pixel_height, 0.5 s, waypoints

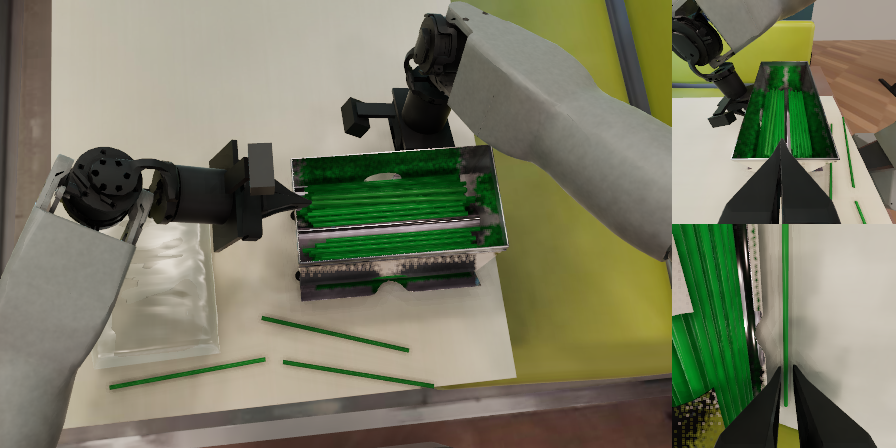R 140 826 327, -11 95 -30, -10 29 95, 14. L -6 673 214, 88 47 9, 9 2 -100, 0. Camera 844, 5 96 27, 100 -5 0

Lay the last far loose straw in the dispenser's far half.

R406165007500500501502 L299207159497498503500
